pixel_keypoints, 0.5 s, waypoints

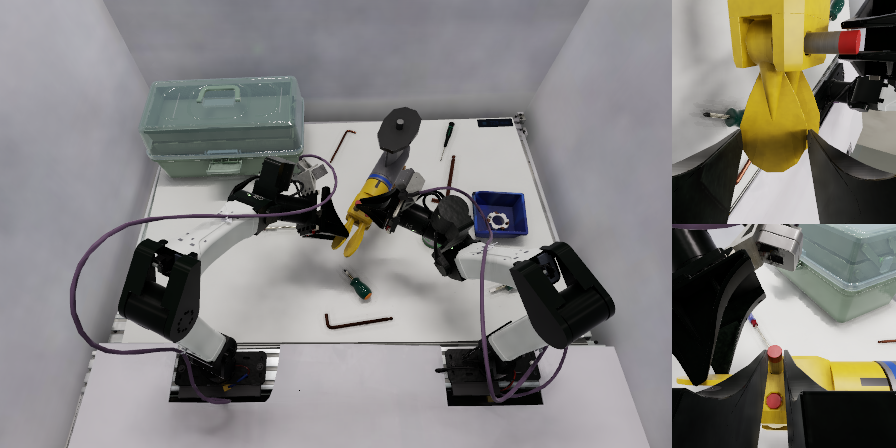R 60 -45 877, -89 -43 15, 45 -77 45, 12. L 5 21 900, 86 15 50, 52 -14 -85, 52. Camera 946, -2 -50 -87

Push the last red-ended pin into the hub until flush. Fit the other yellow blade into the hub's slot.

R575509514524480520528470514 L455502500506513520499515481
